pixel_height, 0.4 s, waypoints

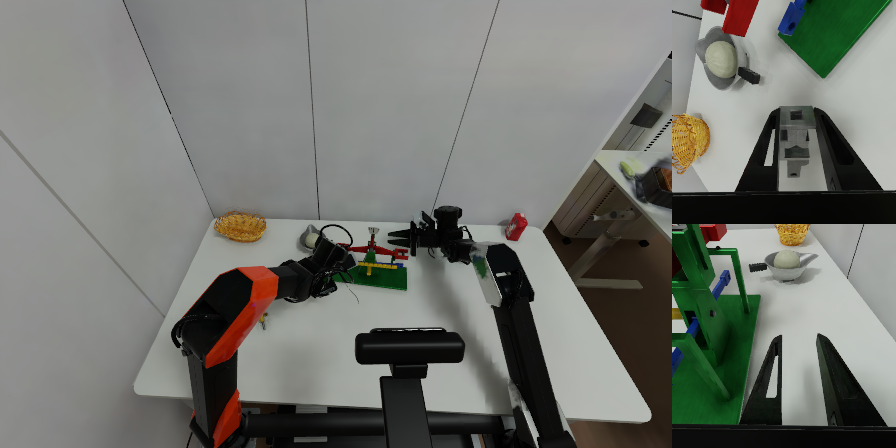R 171 698 623, -97 16 16, 16 0 99, 23. L -43 686 489, 8 73 67, 42 59 -69, 26. Camera 773, 0 71 70, 100 1 0

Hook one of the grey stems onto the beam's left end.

R382238065500497500501 L322253122542460440474
